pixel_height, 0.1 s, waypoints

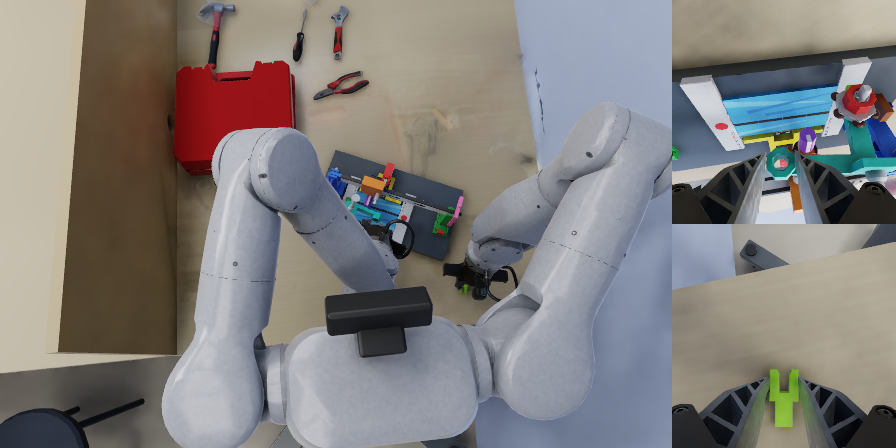R 312 1042 162, -3 97 -26, -99 0 12, 19. L 95 949 304, 14 75 64, -92 -14 36, 20. Camera 1057, 0 95 30, 100 0 0

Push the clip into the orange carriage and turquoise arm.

R464289015501499500481 L372221103505500495480
